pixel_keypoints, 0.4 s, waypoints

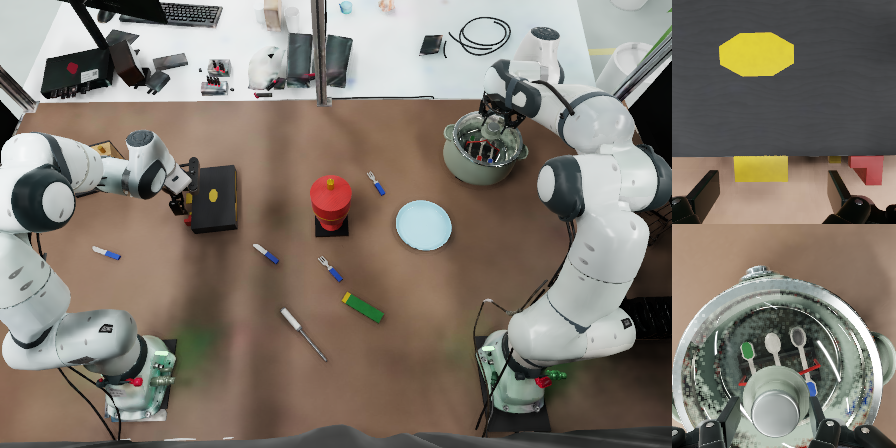R 517 -319 1284, 1 44 90, 86 46 -23, 60. L -516 -75 1342, 0 43 90, 12 90 -43, 88. Camera 1208, 0 -44 -90

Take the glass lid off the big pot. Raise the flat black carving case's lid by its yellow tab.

R670316500644347501669364499 L339433496351482496353441496
